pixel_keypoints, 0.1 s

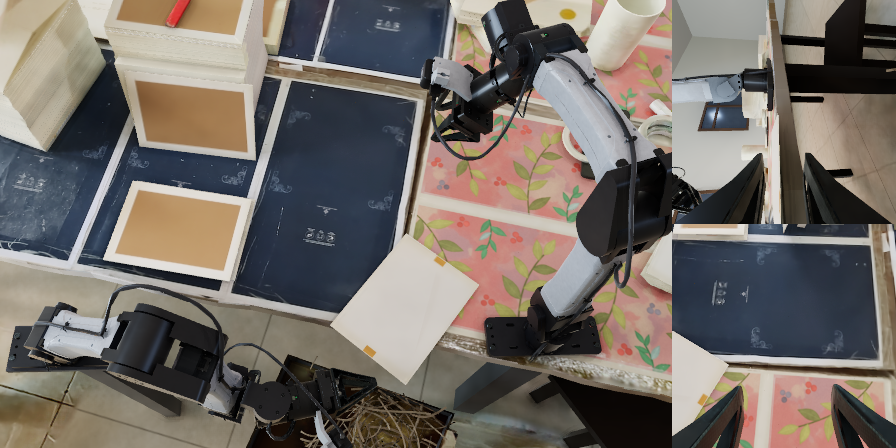R 176 -174 987, -58 28 77, 14 -89 43, 62. L 53 278 996, 97 -14 22, -11 51 85, 30. Camera 1026, 1 -43 -90

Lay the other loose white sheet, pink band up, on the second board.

R658298500602375501605320499 L467756505532740502537729507
